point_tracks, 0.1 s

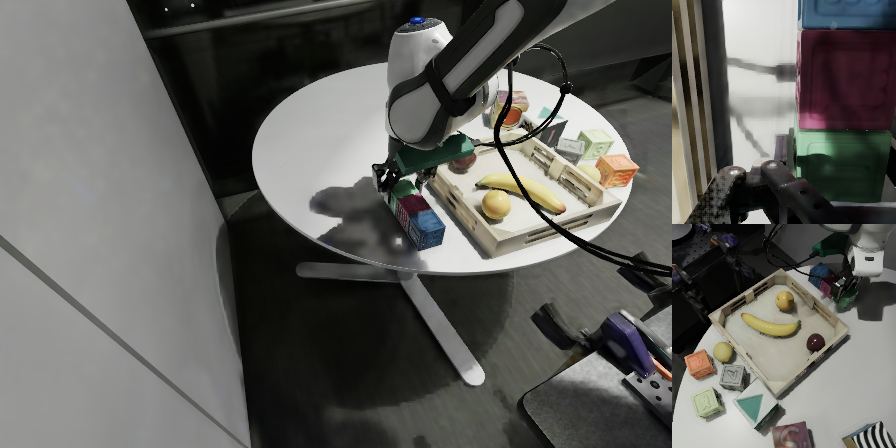R 147 -62 762, 7 69 72, -95 27 -17, 69. Camera 547, -7 -69 -72
0: (406.8, 149.6, 0.676)
1: (420.8, 190.7, 0.769)
2: (384.0, 200.9, 0.754)

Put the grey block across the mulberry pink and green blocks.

0: (406.3, 148.6, 0.676)
1: (420.9, 189.6, 0.769)
2: (383.1, 200.1, 0.754)
